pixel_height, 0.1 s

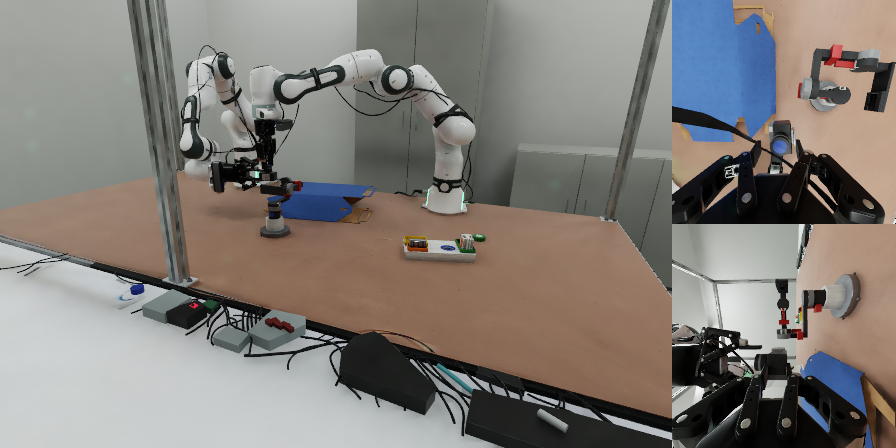R -291 308 1511, 93 -1 -37, 1 100 0, 32. L -264 268 1500, 1 100 1, -22 1 -97, 60. Camera 487, 0 32 95, 100 0 0

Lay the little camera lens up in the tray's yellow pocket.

R262175179500500500468 L268167213499500502501
